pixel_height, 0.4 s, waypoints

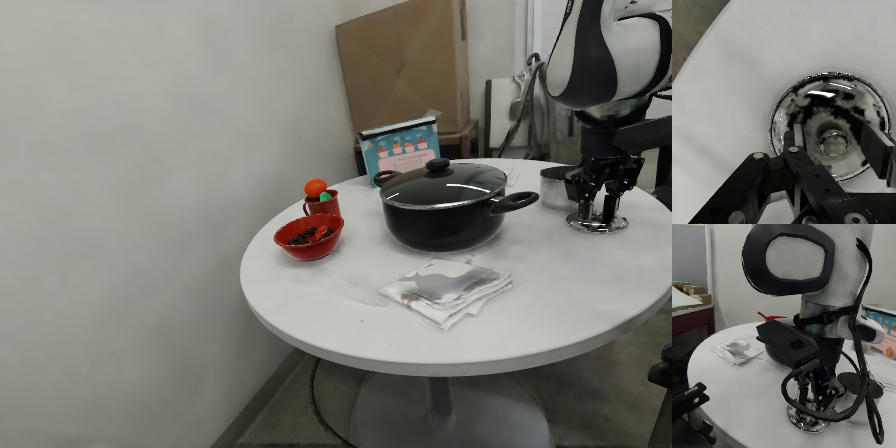R 426 323 558, 0 100 0, -99 0 -15, 42. Camera 345, -9 40 91, 98 21 0

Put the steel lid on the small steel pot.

R598212023500499501458
